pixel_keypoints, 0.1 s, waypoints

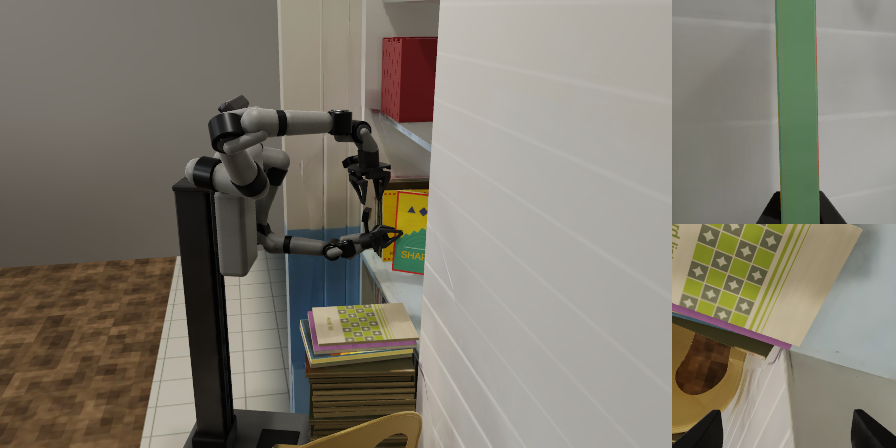R 95 -70 1613, 7 95 30, 86 -21 46, 49. L 212 28 1964, 90 -24 -36, -28 32 -91, 11. Camera 883, 0 -94 -34

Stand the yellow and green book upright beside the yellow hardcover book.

R531397500523467499546457501 L526522509560508521559505517
